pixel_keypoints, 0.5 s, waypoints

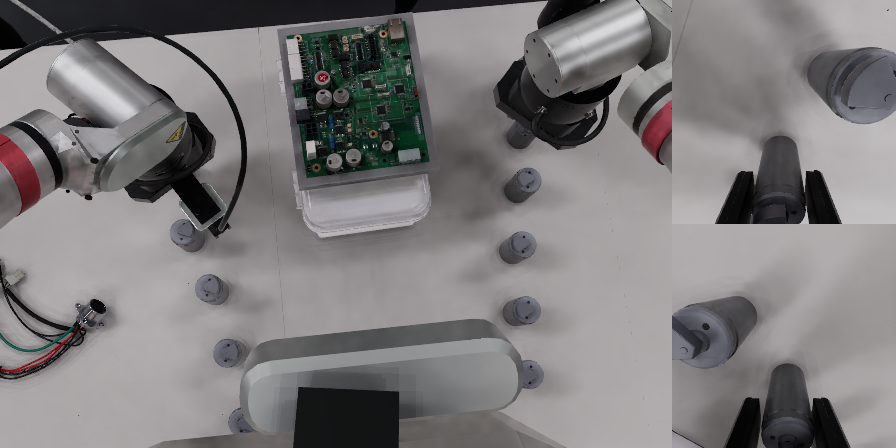R 247 -129 924, 0 18 98, 80 60 -11, 34. L -202 -70 917, 0 18 98, -78 62 -11, 34. Camera 944, 0 -18 -98

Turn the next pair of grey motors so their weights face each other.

R718300504686326504693375502 L317377504335442503347395504
